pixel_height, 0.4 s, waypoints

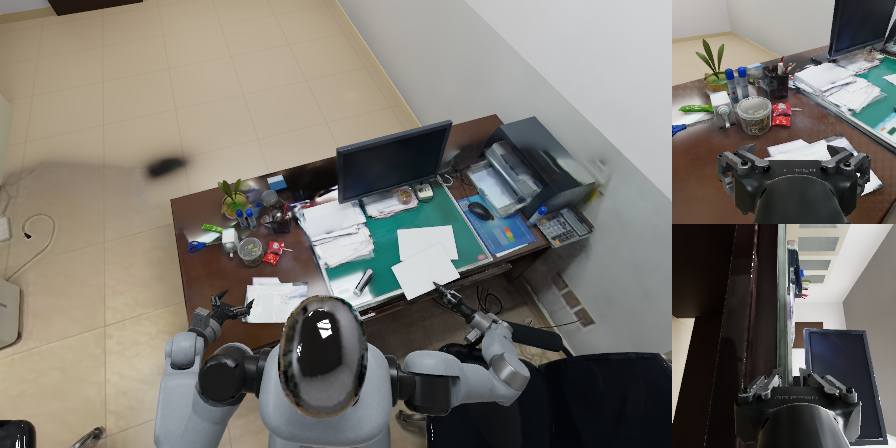R 403 1337 522, -71 0 71, 0 -100 0, 23. L -328 1180 426, 29 57 77, 94 -3 -33, 102. Camera 1357, 0 86 52, 100 0 0

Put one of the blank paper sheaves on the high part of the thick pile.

R434285019500500500477
